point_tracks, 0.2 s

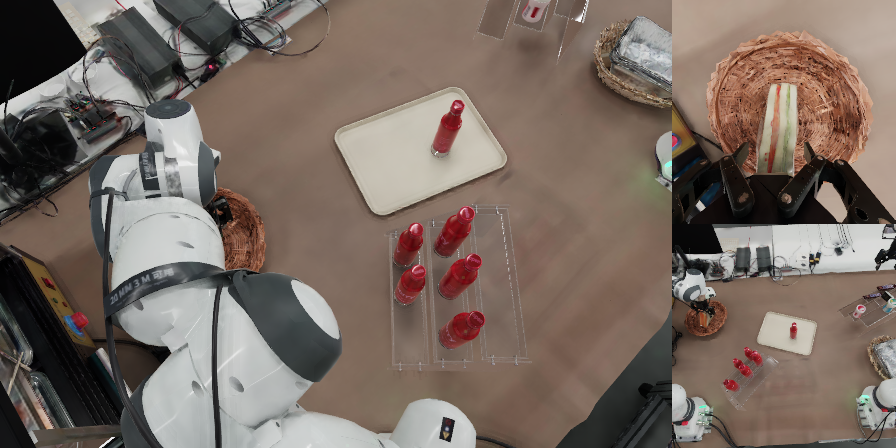R -291 38 988, -10 62 78, 88 -31 36, 84. Camera 1018, 0 -38 -92
0: (192.8, 205.0, 0.895)
1: (176.1, 249.5, 0.969)
2: (224.0, 233.8, 1.007)

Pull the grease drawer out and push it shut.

0: (188.4, 188.3, 0.853)
1: (171.1, 236.3, 0.927)
2: (221.4, 220.5, 0.965)
